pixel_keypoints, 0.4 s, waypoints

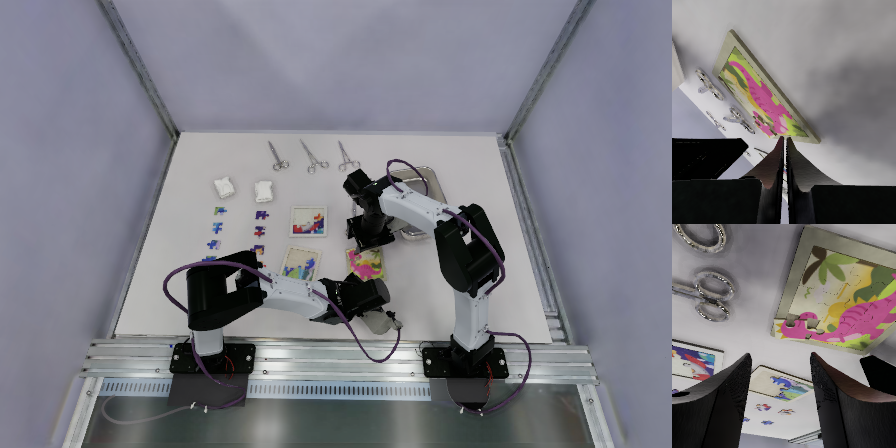R 55 54 1011, -4 46 89, 34 84 -42, 46. L 56 147 979, 36 -9 93, -57 77 29, 0. Camera 942, 0 -52 -86

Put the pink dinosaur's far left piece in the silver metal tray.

R523503511516518511525552505 L506598495520584494525576494
